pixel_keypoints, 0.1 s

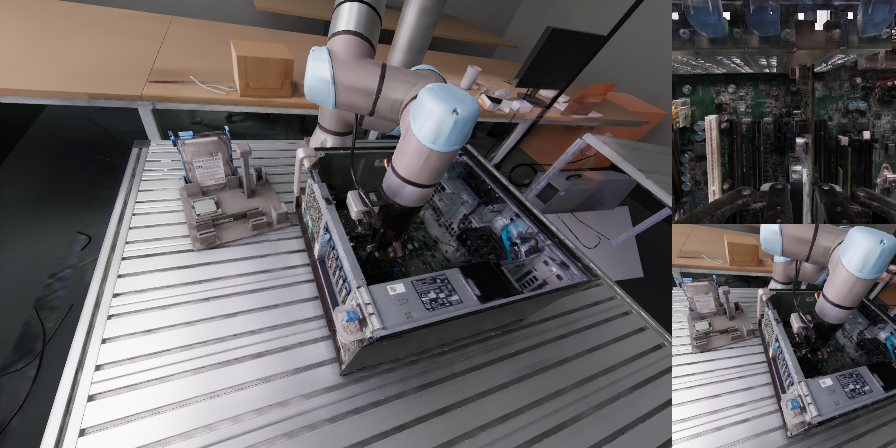R 79 56 545, -18 63 76, -27 -77 58, 16. Camera 496, 18 -66 -73

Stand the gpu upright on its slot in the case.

R557484500543559487533523513
